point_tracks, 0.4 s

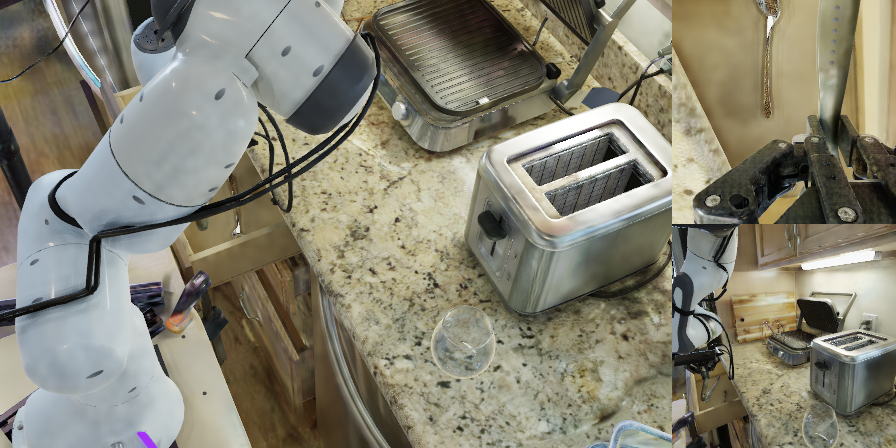R -239 -105 1400, -2 42 91, -98 19 -11, 17. Camera 1052, 0 -60 -80
0: (183.2, 123.0, 1.291)
1: (204.6, 159.2, 1.402)
2: (182.3, 163.2, 1.397)

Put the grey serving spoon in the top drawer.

0: (171.3, 122.0, 1.381)
1: (195.1, 153.8, 1.492)
2: (184.0, 155.7, 1.492)
